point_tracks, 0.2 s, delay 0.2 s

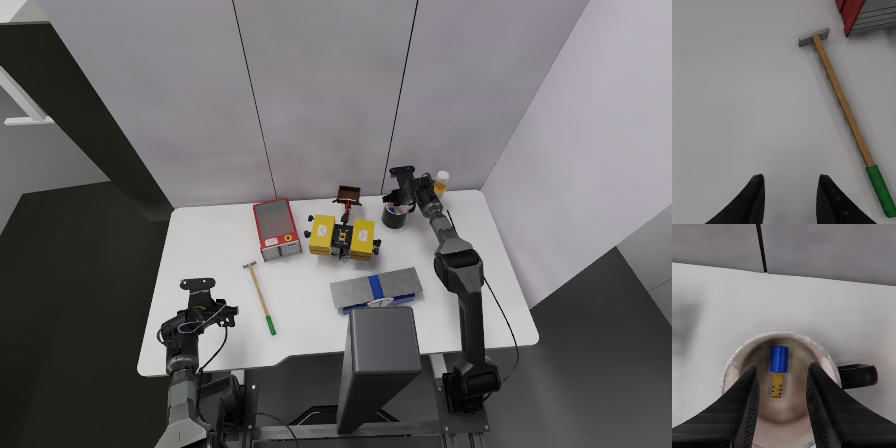R 216 -86 1192, -10 7 99, 98 -16 11, 27. L -318 220 928, -2 4 100, 100 -6 3, 29. Camera 1072, 0 -55 -84
0: (409.7, 193.3, 1.073)
1: (392.2, 199.9, 1.190)
2: (405.3, 197.8, 1.195)
10: (200.8, 316.7, 0.808)
11: (226.4, 305.8, 0.928)
12: (208.1, 307.0, 0.927)

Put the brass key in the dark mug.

0: (410.7, 190.7, 1.059)
1: (392.9, 197.6, 1.175)
2: (405.8, 195.5, 1.181)
10: (200.9, 316.7, 0.808)
11: (226.5, 305.9, 0.929)
12: (208.0, 307.0, 0.927)
